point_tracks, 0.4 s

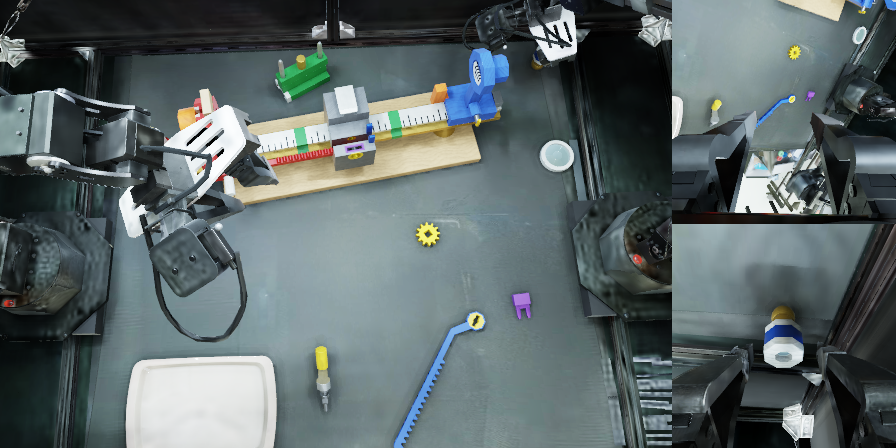R 365 -305 950, 25 21 95, -18 -95 26, 49. L -86 -33 565, 51 16 84, 77 -52 -37, 44. Camera 885, 0 -27 -96
0: (555.6, 8.0, 0.836)
1: (552.0, 65.8, 0.941)
2: (541.0, 31.4, 0.959)
10: (161.6, 161.3, 0.464)
11: (275.1, 174.5, 0.553)
12: (231.2, 208.0, 0.576)

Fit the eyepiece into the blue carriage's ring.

0: (555.0, 9.2, 0.840)
1: (551.5, 66.0, 0.945)
2: (541.4, 33.4, 0.962)
10: (161.8, 161.2, 0.464)
11: (275.4, 174.3, 0.553)
12: (231.1, 208.0, 0.576)
